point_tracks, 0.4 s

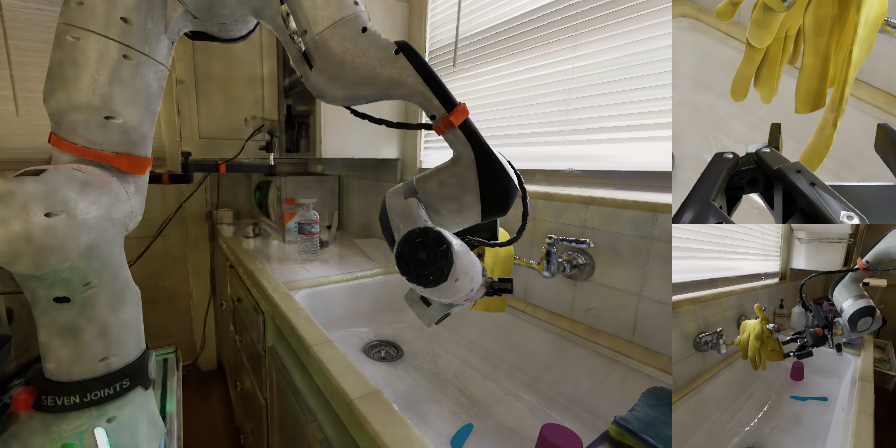R 282 131 670, 53 27 80, 84 -5 -53, 67. Camera 518, 0 -98 -19
0: (465.3, 282.1, 0.573)
1: (455.8, 289.2, 0.693)
2: (502.9, 291.6, 0.646)

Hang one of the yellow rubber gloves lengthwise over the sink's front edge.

0: (474.4, 286.0, 0.590)
1: (463.2, 292.6, 0.710)
2: (510.1, 295.1, 0.663)
